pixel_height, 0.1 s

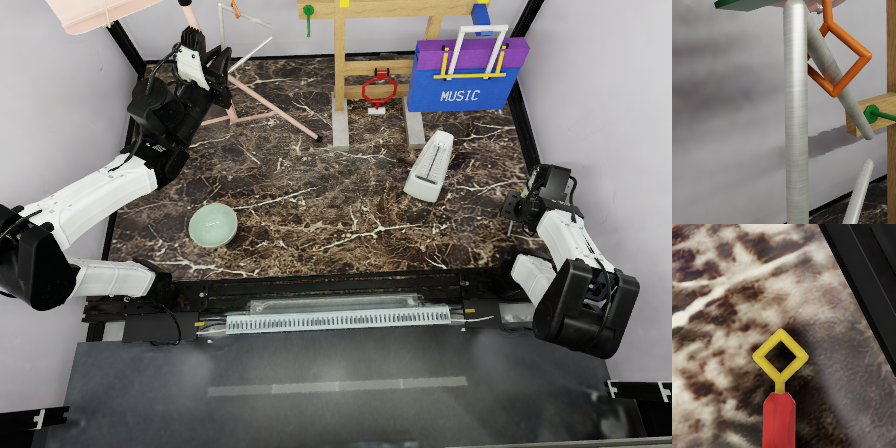R 459 863 403, 20 86 46, 92 0 -40, 12. L -219 521 571, 39 -12 91, 92 13 -38, 8. Camera 878, -1 92 38, 100 1 0

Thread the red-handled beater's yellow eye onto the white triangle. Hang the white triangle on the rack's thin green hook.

R517207015500500500488 L211049376508501490492
